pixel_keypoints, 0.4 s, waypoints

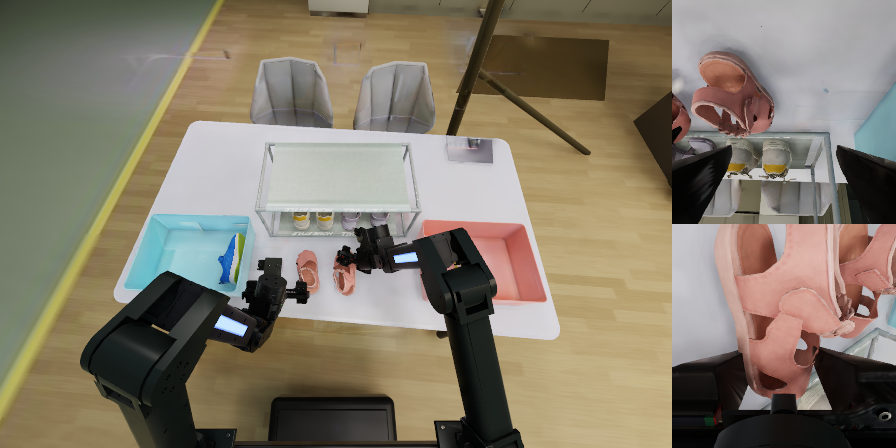R 28 126 859, -60 19 78, -78 -34 -52, 48. L -151 167 753, 4 -19 98, -100 -1 4, 83. Camera 859, 0 -45 -89

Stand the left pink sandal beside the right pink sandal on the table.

R534553500512560488505557512 L434617497425586496465586499
